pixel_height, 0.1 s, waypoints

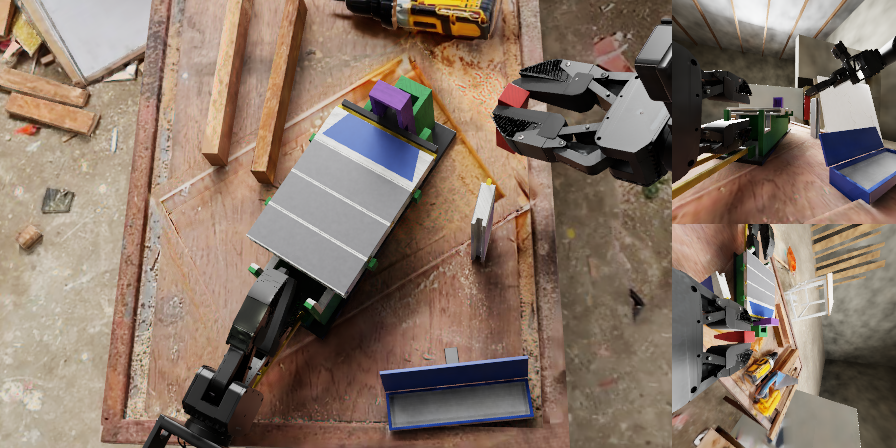R 64 686 362, -75 42 51, 56 0 83, 22. L -185 762 205, 44 1 90, -1 100 -1, 30. Camera 849, -16 93 33, 99 17 0

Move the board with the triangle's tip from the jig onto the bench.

R514101163500500500484 L294269089500500498501
